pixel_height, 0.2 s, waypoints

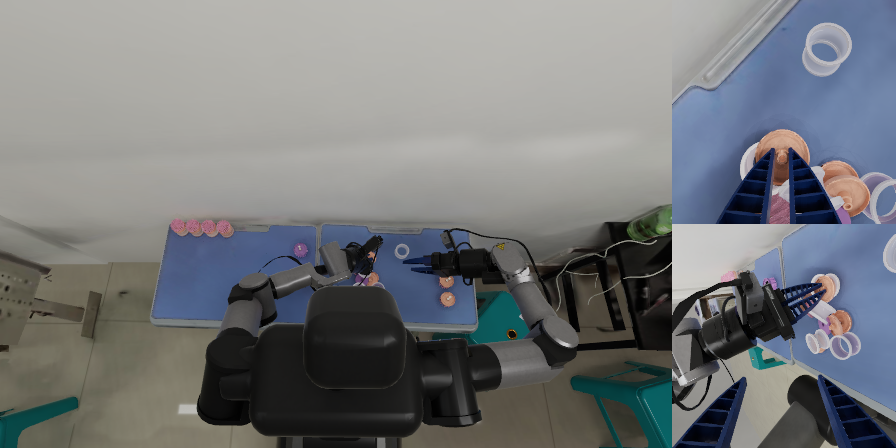R 236 1141 288, -84 53 12, 52 84 -11, 65. L 114 1311 367, 45 84 30, 62 -5 -78, 12. Camera 1364, -1 93 36, 100 1 0

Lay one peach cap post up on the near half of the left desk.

R411267224500500501501 L369255095499500500488
